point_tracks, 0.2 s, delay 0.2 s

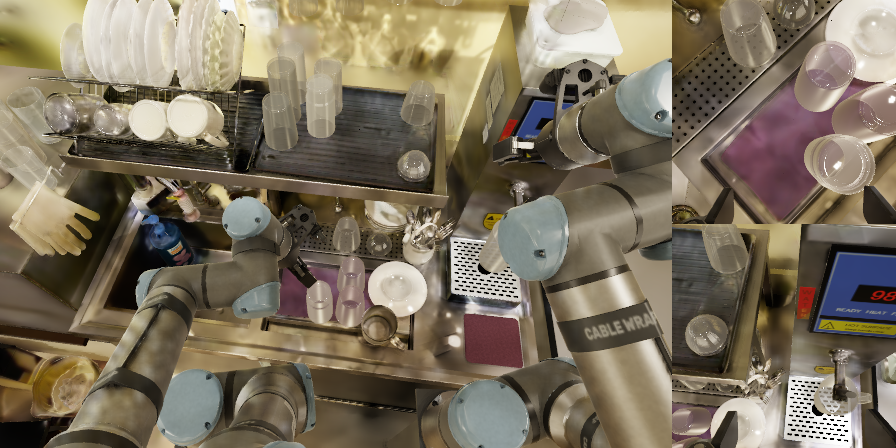R 325 -108 704, 1 5 100, 100 3 -1, 88. L -86 98 967, 21 36 91, 63 67 -40, 88. Camera 1090, 1 -53 -85
0: (564.9, 143.4, 0.584)
1: (494.8, 159.4, 0.705)
2: (558.3, 161.2, 0.704)
10: (282.2, 250.9, 0.857)
11: (312.9, 282.7, 0.945)
12: (285.8, 250.1, 0.988)

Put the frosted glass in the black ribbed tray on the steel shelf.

10: (293.9, 272.5, 0.871)
11: (320.7, 306.0, 0.954)
12: (298.2, 269.9, 1.002)
